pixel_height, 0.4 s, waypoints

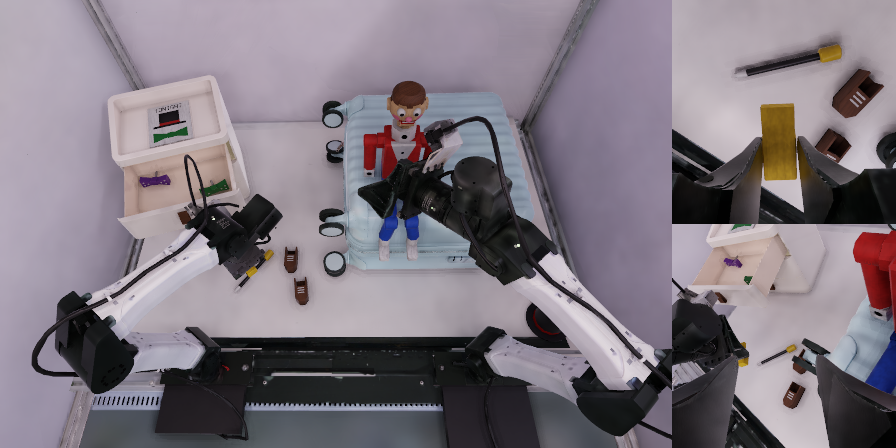R 51 581 429, -69 16 71, 69 46 57, 58. L -238 817 401, -30 86 42, 75 -6 66, 23. Camera 971, -3 85 52, 100 4 0

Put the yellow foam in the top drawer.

R349227283463532474501 L201230251502479503477
